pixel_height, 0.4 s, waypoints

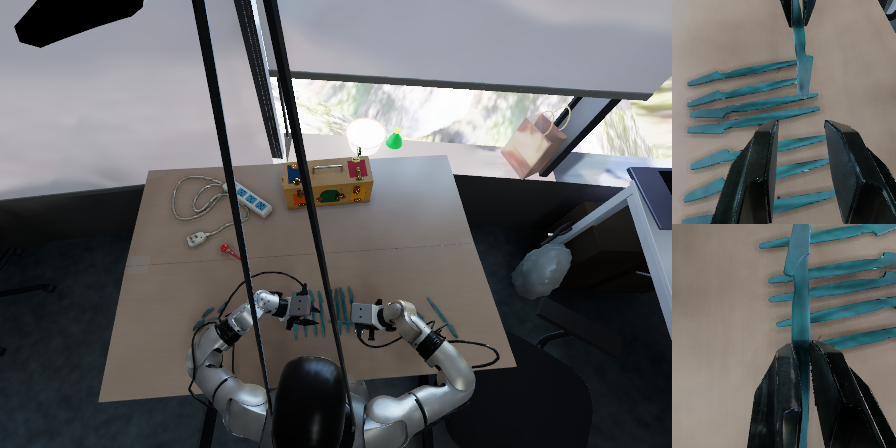R 77 952 189, -58 81 2, 6 3 100, 9. L -45 930 201, 80 59 -8, -9 -1 -100, 27. Camera 1021, 1 88 47, 100 -1 0

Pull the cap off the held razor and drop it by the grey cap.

R358323072501498501491 L320319089499506501501
